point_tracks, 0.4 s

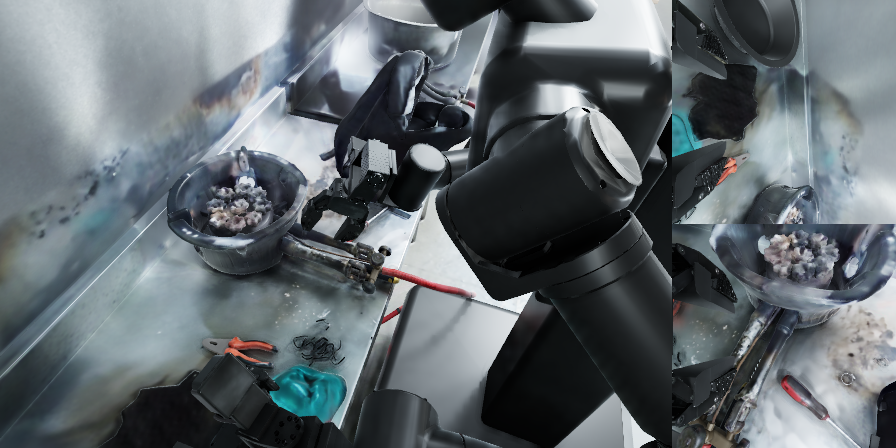R -32 22 981, -42 55 72, 90 31 30, 60. L -196 267 601, -72 12 69, 49 -62 61, 82. Camera 844, 1 -71 -71
0: (345.1, 203.4, 0.894)
1: (306.1, 228.4, 0.969)
2: (338.1, 238.9, 0.993)
10: (245.5, 432.1, 0.518)
11: (220.7, 382.9, 0.632)
12: (170.6, 448.2, 0.569)

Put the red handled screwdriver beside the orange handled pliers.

0: (357.4, 193.6, 0.932)
1: (323.7, 215.5, 1.022)
2: (353.5, 229.6, 1.030)
10: (245.4, 432.2, 0.518)
11: (220.7, 383.0, 0.632)
12: (170.6, 448.3, 0.569)
